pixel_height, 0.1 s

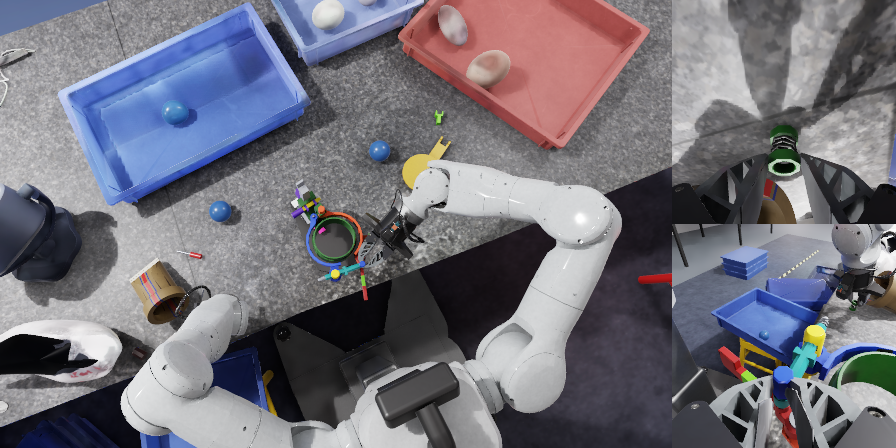R 76 1062 175, -60 53 -61, -73 -4 68, 13. L -383 1226 38, -51 86 0, -1 0 -100, 21. Camera 1257, 0 97 24, 100 0 0

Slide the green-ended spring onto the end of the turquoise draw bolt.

R366261195500500500487 L195320036500500500479
